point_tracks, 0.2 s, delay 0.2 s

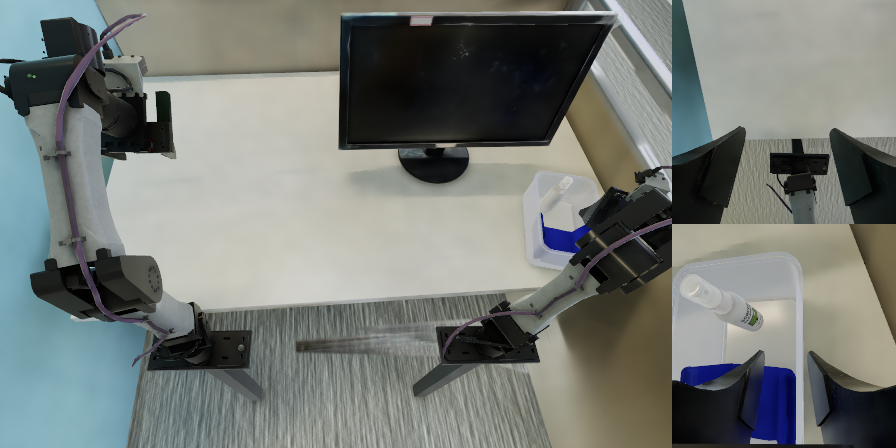R 621 -24 929, 4 -47 88, 96 26 10, 44. L -341 -130 695, -3 -2 100, 100 -2 3, 87. Camera 870, 2 -51 -86
0: (624.8, 239.1, 0.823)
1: (581.7, 210.6, 0.926)
2: (605.7, 217.5, 0.932)
10: (109.7, 138.1, 0.575)
11: (176.6, 151.2, 0.697)
12: (116.6, 152.3, 0.694)

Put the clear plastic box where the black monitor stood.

0: (620.0, 241.0, 0.838)
1: (588.5, 214.5, 0.943)
2: (596.1, 216.6, 0.944)
10: (109.8, 138.0, 0.575)
11: (176.8, 151.3, 0.697)
12: (116.5, 152.4, 0.694)
